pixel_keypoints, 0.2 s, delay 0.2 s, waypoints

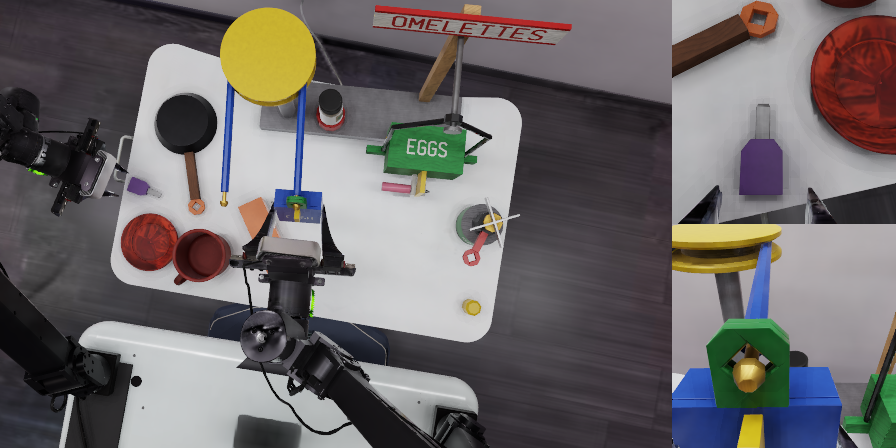R -53 -16 748, 8 -97 23, 100 8 0, 64. L -392 -75 952, 60 29 75, -37 93 -6, 42. Camera 999, 0 -5 -100

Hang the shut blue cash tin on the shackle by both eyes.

R454602499446473498476476498 L216398500276458500289414500
